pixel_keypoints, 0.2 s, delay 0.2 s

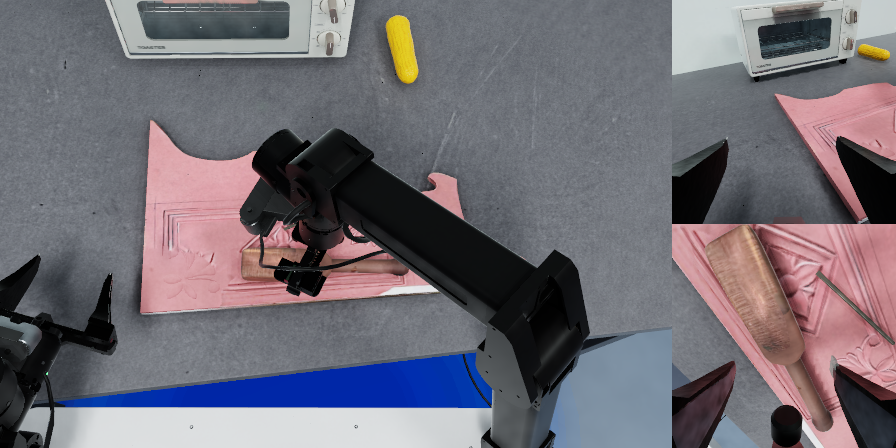R -21 39 816, -6 38 92, 43 -82 37, 77. L -329 63 746, 20 -79 58, 96 29 6, 88. Camera 850, 9 -38 -92

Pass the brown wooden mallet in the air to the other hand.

R459493495456598494460492498 L190708500
